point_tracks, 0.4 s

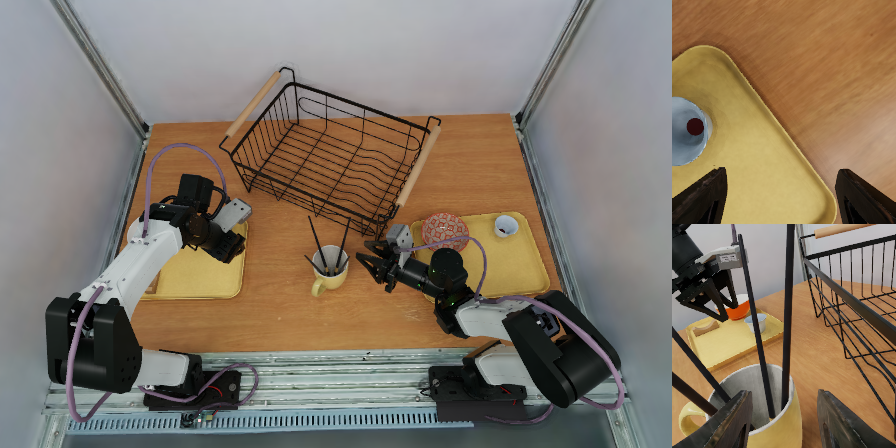R 62 58 883, -86 -38 34, 51 -63 58, 35. L -242 43 944, 22 20 96, 81 51 -29, 58. Camera 951, -2 -49 -87
0: (416.7, 274.8, 0.842)
1: (358.8, 259.9, 0.866)
2: (370.9, 242.7, 0.899)
10: (203.4, 233.3, 0.829)
11: (243.4, 251.9, 0.933)
12: (218.5, 233.8, 0.955)

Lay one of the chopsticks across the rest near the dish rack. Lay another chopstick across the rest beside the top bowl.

0: (416.6, 274.9, 0.842)
1: (358.8, 259.9, 0.867)
2: (370.9, 242.8, 0.899)
10: (213.9, 251.6, 0.798)
11: (256.7, 250.4, 0.905)
12: (232.6, 238.3, 0.920)
